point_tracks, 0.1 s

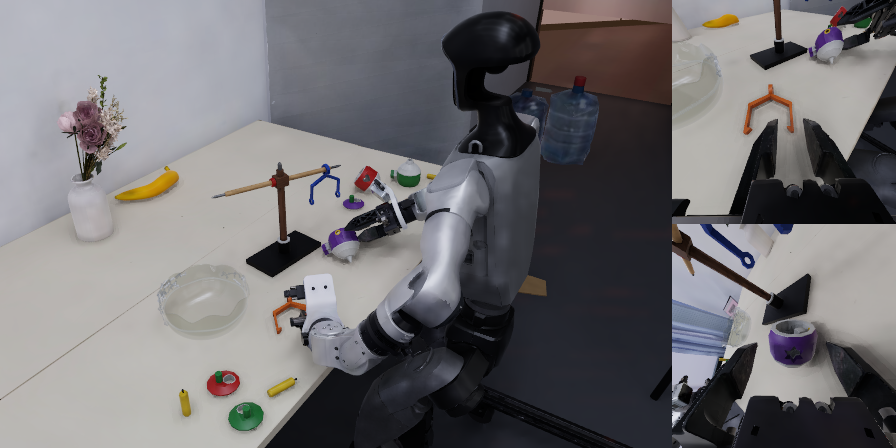R 39 19 1238, -91 38 17, 30 31 90, 78. L -39 156 1031, -20 -11 97, 98 -9 19, 27. Camera 718, 0 -85 -52
0: (407.3, 211.1, 1.218)
1: (348.1, 226.1, 1.194)
2: (360.6, 239.8, 1.282)
10: (326.3, 332.9, 0.914)
11: (327.1, 311.3, 1.035)
12: (300.5, 314.5, 1.026)

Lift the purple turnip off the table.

0: (402.3, 213.0, 1.220)
1: (343.2, 228.3, 1.196)
2: (356.1, 241.6, 1.285)
10: (326.3, 333.0, 0.914)
11: (327.1, 311.4, 1.035)
12: (300.5, 314.6, 1.026)
